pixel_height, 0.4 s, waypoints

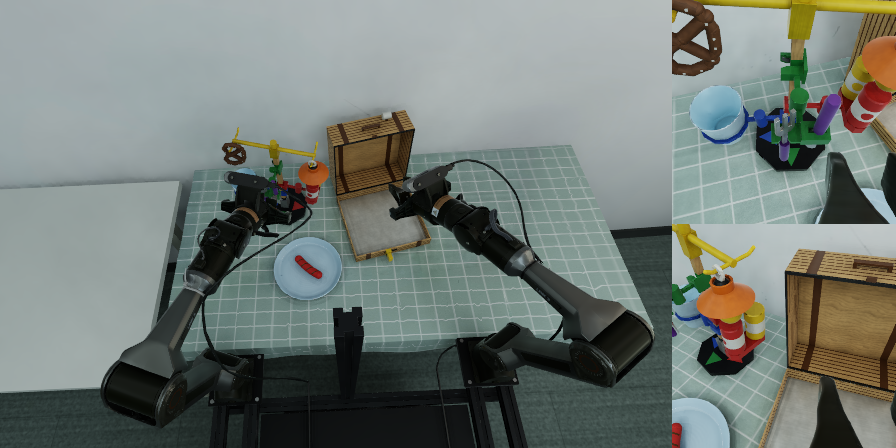R 123 693 490, -50 39 77, 85 5 53, 31. L -170 718 474, 16 60 78, 97 3 -22, 23. Camera 981, -2 87 50, 100 2 0

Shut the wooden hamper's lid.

R397166288489508489508 L265208263519505494501
